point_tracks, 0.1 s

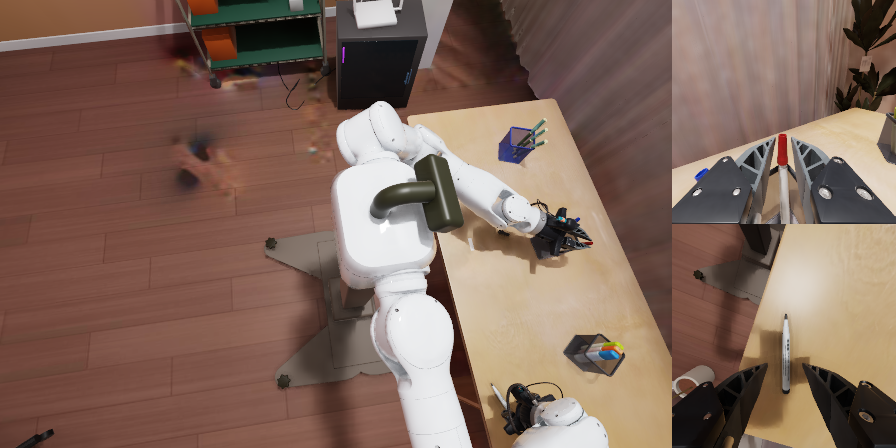R 483 503 891, 0 34 94, 87 -47 17, 44. L 730 54 965, 94 35 5, -33 91 -25, 22. Camera 1060, 0 -33 -94
0: (539.6, 419.3, 0.778)
1: (504.6, 416.1, 0.885)
2: (523.0, 402.8, 0.896)
10: (547.6, 227.9, 0.959)
11: (583.4, 248.8, 0.960)
12: (585.4, 235.7, 0.971)

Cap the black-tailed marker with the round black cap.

0: (539.5, 419.3, 0.778)
1: (504.5, 416.2, 0.885)
2: (523.0, 402.7, 0.896)
10: (546.7, 227.7, 0.959)
11: (582.5, 248.7, 0.960)
12: (584.5, 235.4, 0.971)
